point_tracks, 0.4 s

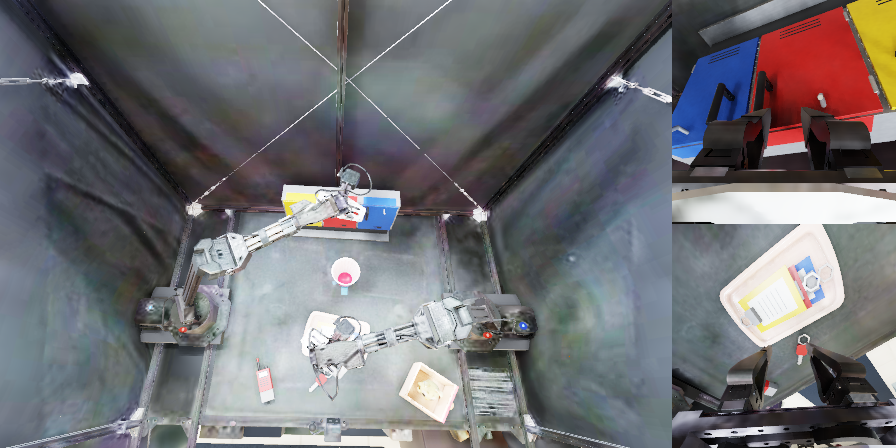R -33 407 962, 0 37 93, 74 62 -25, 52. L 31 -52 1015, 21 -4 98, -91 -36 18, 28. Camera 1139, 1 -44 -90
0: (324.1, 355.4, 0.850)
1: (317.1, 346.1, 0.971)
2: (334.2, 362.9, 0.953)
10: (338.3, 207.7, 0.898)
11: (338.9, 205.7, 1.020)
12: (352.2, 210.8, 1.011)

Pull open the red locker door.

0: (320.8, 372.6, 0.847)
1: (314.6, 362.6, 0.967)
2: (330.8, 380.8, 0.946)
10: (338.0, 208.6, 0.893)
11: (338.2, 206.5, 1.015)
12: (352.2, 211.9, 1.006)
